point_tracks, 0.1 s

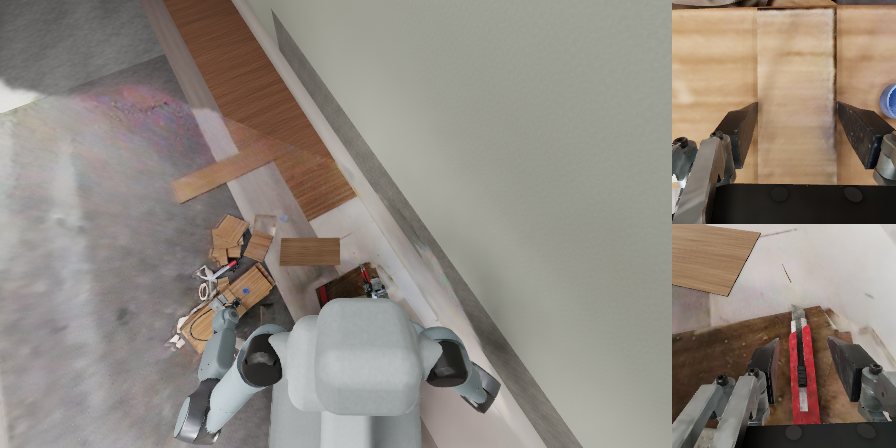R 161 269 1388, -22 -41 89, 95 -29 10, 41. L -512 395 1377, -27 5 96, 72 -65 24, 62. Camera 1481, 0 -34 -94
0: (376.7, 293.2, 1.281)
1: (362.6, 280.0, 1.385)
2: (374.0, 276.2, 1.391)
10: (230.0, 310.1, 1.261)
11: (238.9, 298.1, 1.386)
12: (225.5, 310.1, 1.367)

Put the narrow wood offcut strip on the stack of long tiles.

0: (376.8, 293.2, 1.282)
1: (362.6, 280.0, 1.385)
2: (374.1, 276.2, 1.391)
10: (230.2, 309.9, 1.264)
11: (238.0, 298.9, 1.387)
12: (226.8, 308.9, 1.371)
